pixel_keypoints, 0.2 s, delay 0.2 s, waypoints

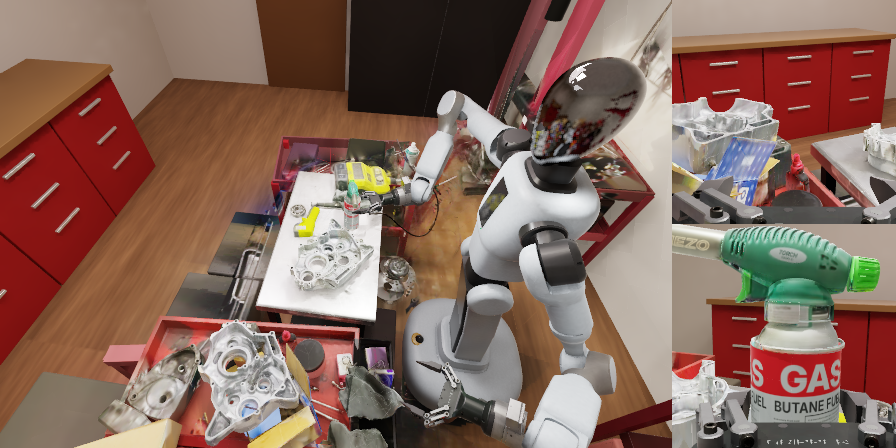R 65 -72 1365, -97 21 -10, -22 -74 64, 66. L 171 371 797, -84 -19 52, 50 -65 57, 102. Camera 1100, 0 -66 -75

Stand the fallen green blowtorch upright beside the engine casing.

R544467506517481515514470496
